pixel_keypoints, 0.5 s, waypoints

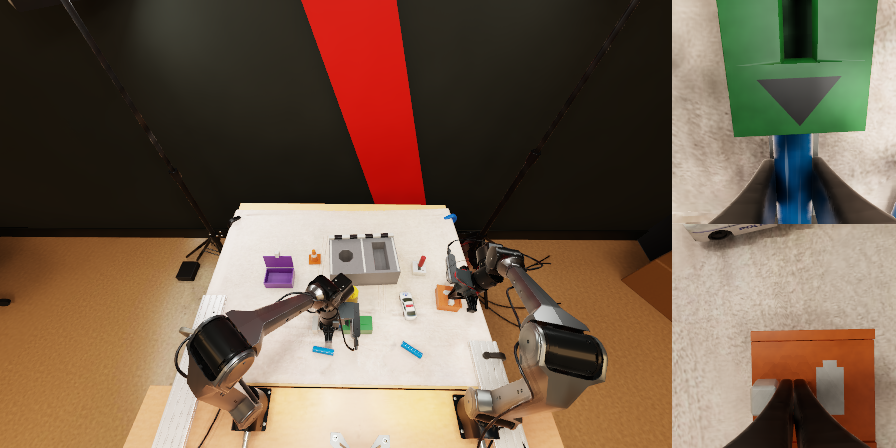R 373 232 852, -31 56 77, 14 -77 62, 0. L -18 318 842, 3 63 77, -1 77 -63, 18. Camera 876, -3 -63 -77

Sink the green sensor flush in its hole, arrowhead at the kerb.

R639579467610616450607589482 L492627494494661490495637500
